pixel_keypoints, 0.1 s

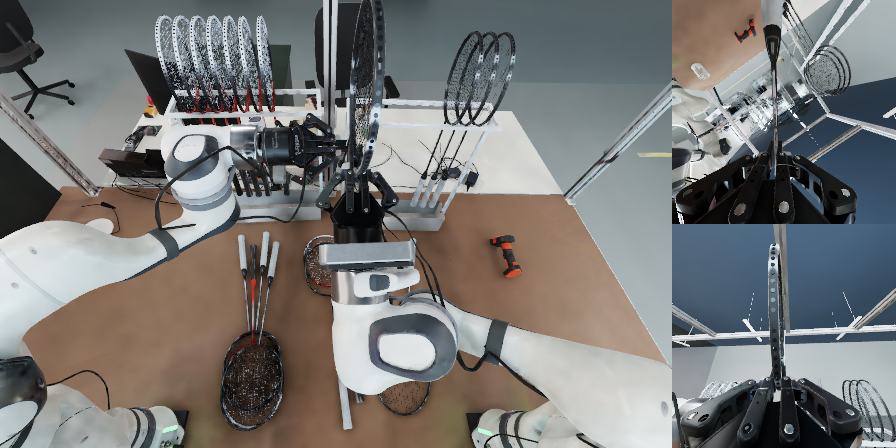R 31 -110 460, -2 -100 3, 100 -2 5, 11. L 24 -160 601, 100 -3 5, -3 -100 2, 8. Camera 1116, 3 -58 -81

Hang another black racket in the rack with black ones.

R519511500512397504525398503 L452385499510364499512403498
